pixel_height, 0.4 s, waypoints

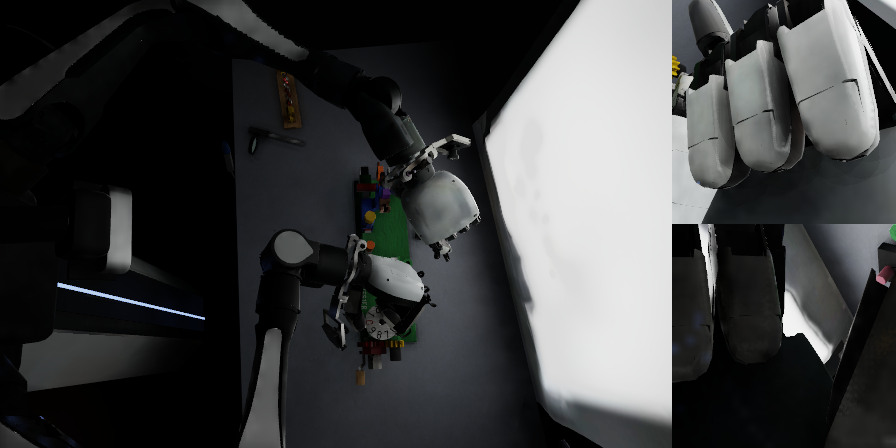R 82 694 34, 6 96 -26, -100 4 -6, 58, tips 31 114 71, 34 30 78, 22 72 5, 35 72 -11, 50 70 -24. L 163 633 204, -19 97 -14, 51 -2 -86, 92, tips 28 -133 75, 33 -12 79, 19 -71 12, 34 -70 -2, 41 -78 -26. Camera 866, 0 96 29, 100 0 0

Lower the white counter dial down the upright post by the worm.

R385324168500500500457t500500500i500500500 L431218233500500500501t500500500i500500500
